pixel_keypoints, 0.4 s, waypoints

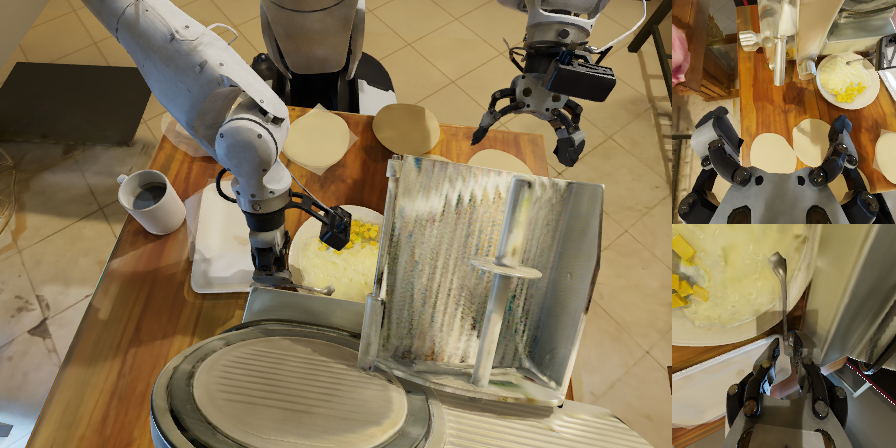R -96 86 650, 4 81 59, -7 59 -80, 18. L 266 -96 583, -22 96 15, -96 -24 12, 120. Camera 664, 0 -45 -89

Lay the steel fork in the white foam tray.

R432500519444578512440599518
